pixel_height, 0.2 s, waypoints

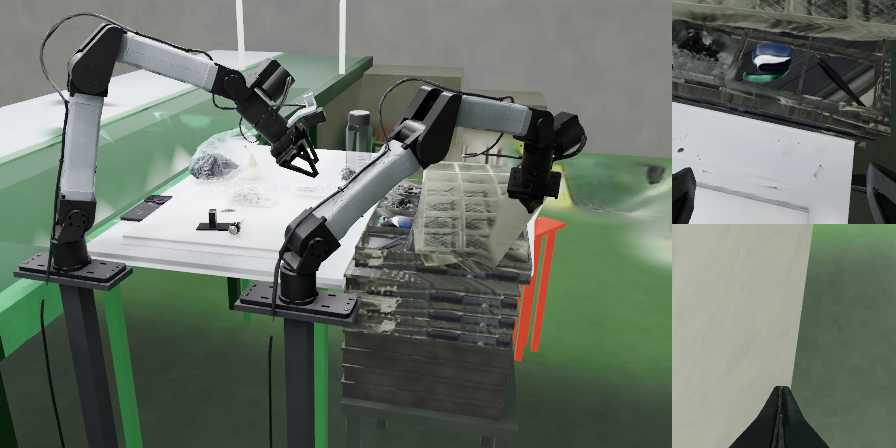R 431 470 1268, 17 85 50, 94 1 -35, 1. L -47 368 1245, 71 70 1, 2 0 -100, 97. Camera 552, 0 37 93, 100 -1 0

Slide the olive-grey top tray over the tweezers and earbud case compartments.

R529205087501499499499 L312166181500500500501
